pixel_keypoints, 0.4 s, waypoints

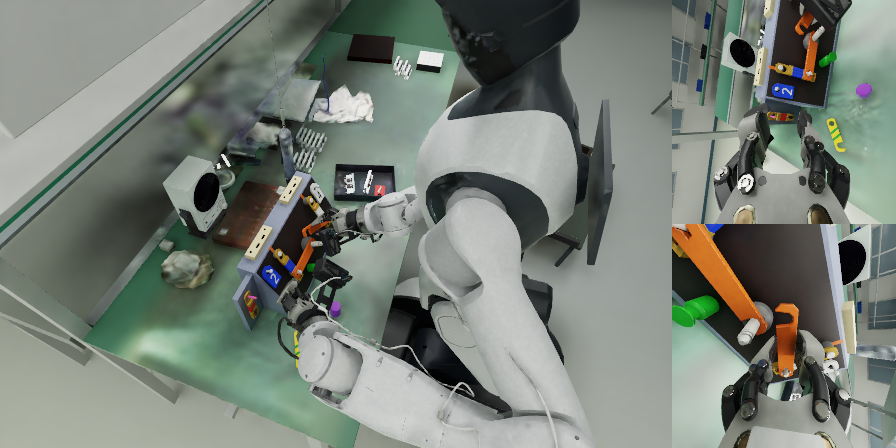R -58 10 1076, -87 15 48, -30 -92 -26, 25. L -89 154 829, -34 -33 88, 74 48 47, 36. Camera 995, 0 -62 -79

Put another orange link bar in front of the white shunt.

R518501502483514501480506505 L475649500471611502449595498
